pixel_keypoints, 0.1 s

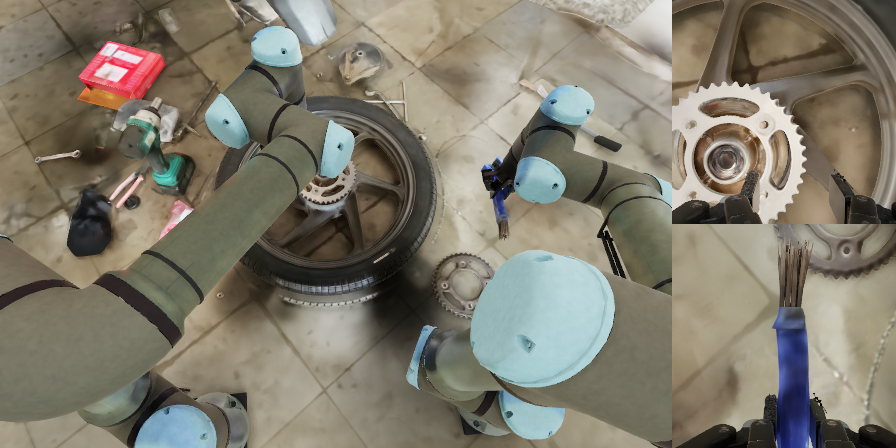R 399 -76 900, 2 40 92, -100 -3 4, 24. L -90 -140 851, 1 44 90, -90 39 -18, 52. Camera 926, -2 -40 -92

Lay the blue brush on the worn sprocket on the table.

R672479464656512469647511468 L455358500446419499476401501
